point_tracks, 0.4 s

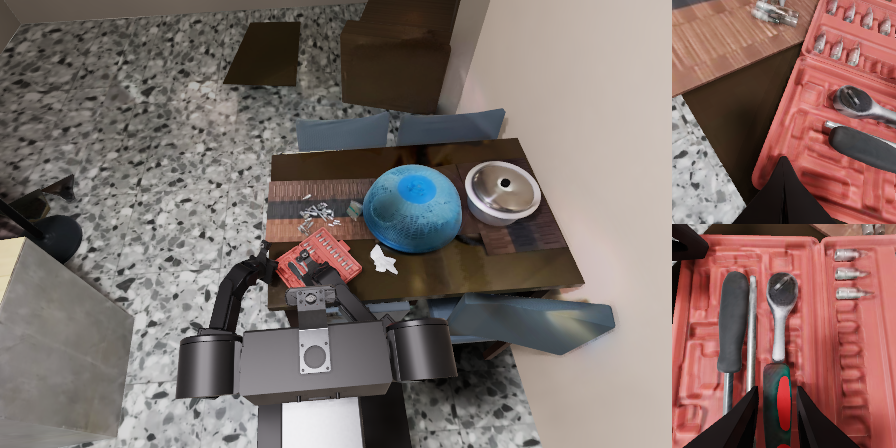R -80 179 1303, -32 7 94, 78 -55 31, 27. L -211 141 1338, 48 -11 87, 84 36 -41, 0. Camera 1226, -2 -54 -84
0: (322.8, 278.5, 1.190)
1: (307.2, 280.4, 1.296)
2: (318.2, 272.3, 1.311)
10: (253.3, 271.7, 1.233)
11: (278.3, 265.4, 1.333)
12: (273.9, 263.1, 1.342)

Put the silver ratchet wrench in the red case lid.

0: (322.8, 276.8, 1.180)
1: (307.0, 278.9, 1.286)
2: (318.0, 270.9, 1.301)
10: (253.5, 272.0, 1.234)
11: (278.4, 265.9, 1.335)
12: (274.0, 263.6, 1.343)
